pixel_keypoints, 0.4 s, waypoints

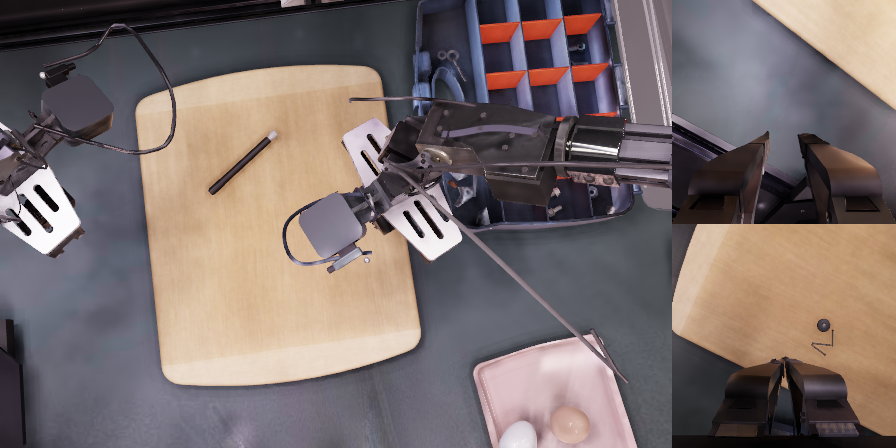R 45 -6 837, -23 32 92, -57 -81 14, 0. L -290 -21 778, 0 16 99, 68 73 -11, 21. Camera 888, 0 -16 -99

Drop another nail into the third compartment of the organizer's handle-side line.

R698257480650354482639333482 L164430500228493500200445500
